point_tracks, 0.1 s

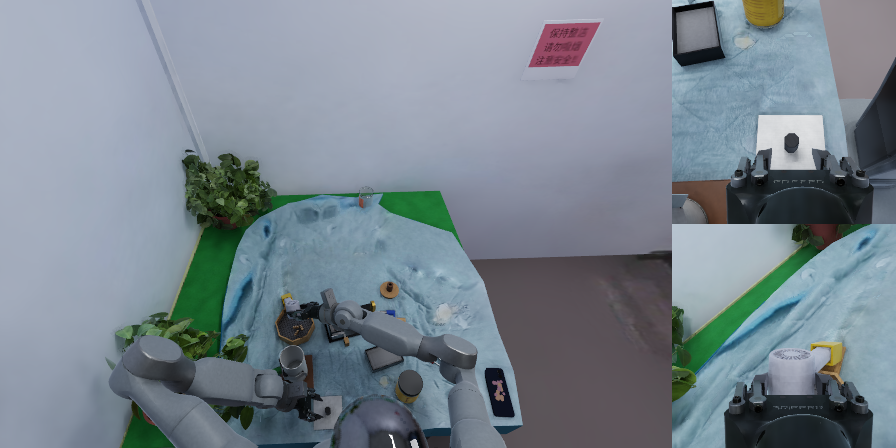R -169 337 1324, -71 11 69, 65 -26 71, 54. L -50 635 1155, 52 55 66, 6 74 -66, 50. Camera 1345, -2 -67 -75
0: (313.4, 311.7, 1.240)
1: (286.0, 313.7, 1.297)
2: (300.1, 305.4, 1.350)
10: (301.0, 401.6, 1.076)
11: (321.7, 420.0, 1.131)
12: (321.1, 397.5, 1.178)

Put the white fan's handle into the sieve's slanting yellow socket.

0: (311.0, 310.1, 1.237)
1: (288.6, 310.1, 1.312)
2: (295.0, 306.5, 1.335)
10: (301.0, 401.5, 1.076)
11: (321.7, 420.1, 1.131)
12: (321.1, 397.4, 1.178)
